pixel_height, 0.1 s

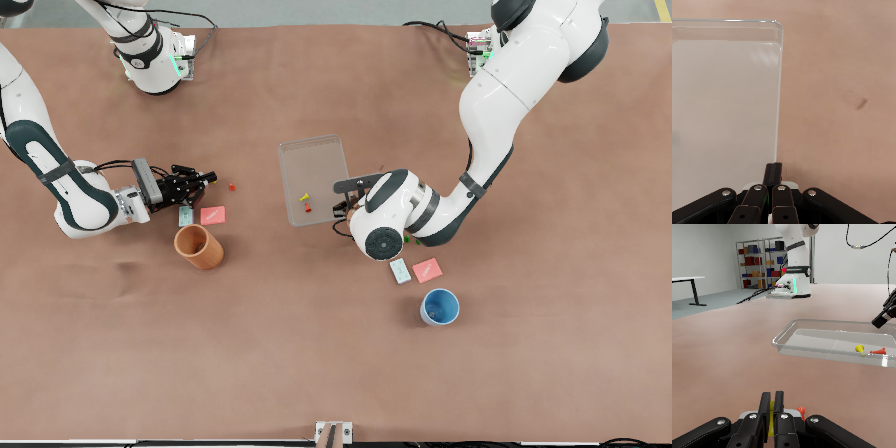R -346 981 498, 84 24 48, 49 3 -87, 7. L 29 1008 440, -13 79 60, 98 0 21, 2. Camera 1037, -2 94 35, 100 2 0

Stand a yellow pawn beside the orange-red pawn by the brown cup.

R217182040500505492493 L354200030500500500498
